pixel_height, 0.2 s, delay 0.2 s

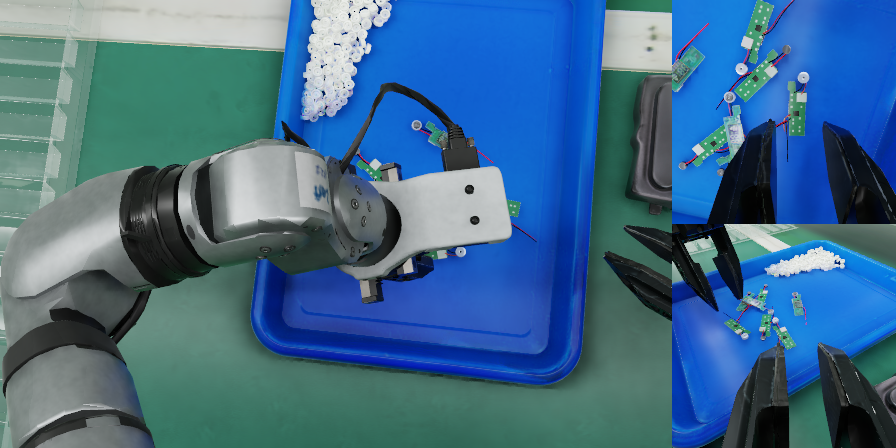R 153 626 88, -77 27 57, 60 4 80, 18. L 9 663 100, 36 93 4, 15 -1 -99, 26. Camera 711, -8 98 17, 100 8 0

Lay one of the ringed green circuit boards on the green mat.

R613231084502503498499 L420246048500501501499
